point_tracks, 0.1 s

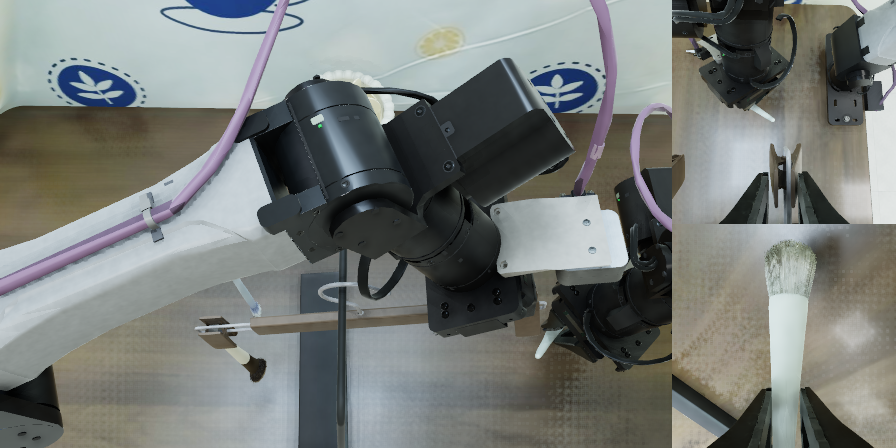R 240 114 757, -31 35 88, 62 78 -10, 14. L 141 56 539, 59 41 69, 0 86 -51, 15. Camera 808, 0 -48 -88
0: (633.2, 301.1, 0.651)
1: (547.1, 317.2, 0.758)
2: (567.3, 342.1, 0.755)
10: (442.4, 233.9, 0.456)
11: (521.1, 317.2, 0.530)
12: (515.4, 276.2, 0.548)

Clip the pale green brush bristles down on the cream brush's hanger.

0: (636.3, 298.1, 0.637)
1: (537.6, 322.0, 0.734)
2: (547.0, 339.2, 0.732)
10: (443.1, 240.6, 0.463)
11: (501.3, 313.8, 0.549)
12: (498.3, 290.5, 0.559)
